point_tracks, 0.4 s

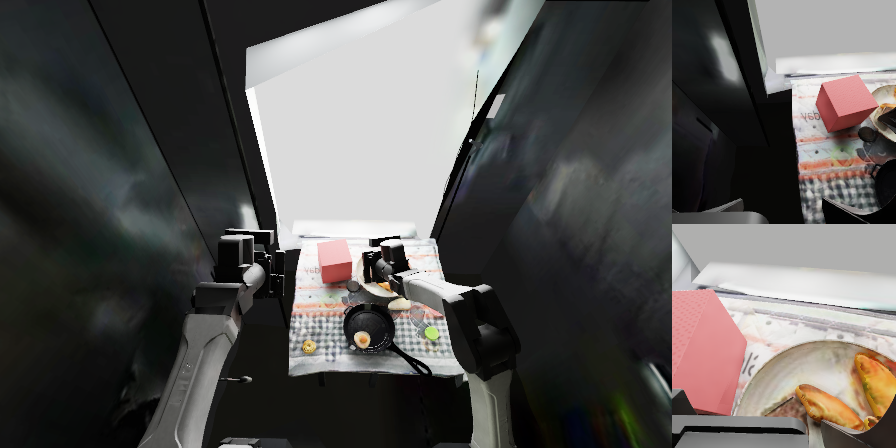R 124 165 979, -27 -10 96, 96 -11 25, 60. L -174 144 704, 4 -8 100, 100 5 -3, 74. Camera 853, 0 -70 -72
0: (389.1, 284.2, 0.864)
1: (362.0, 275.3, 0.969)
2: (384.4, 271.5, 0.990)
10: (246.5, 301.6, 0.584)
11: (283.0, 285.4, 0.702)
12: (244.2, 283.2, 0.705)

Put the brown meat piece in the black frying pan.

0: (389.1, 284.2, 0.864)
1: (364.4, 275.0, 0.971)
2: (382.0, 272.0, 0.987)
10: (246.5, 301.6, 0.584)
11: (283.0, 285.4, 0.702)
12: (244.2, 283.3, 0.705)
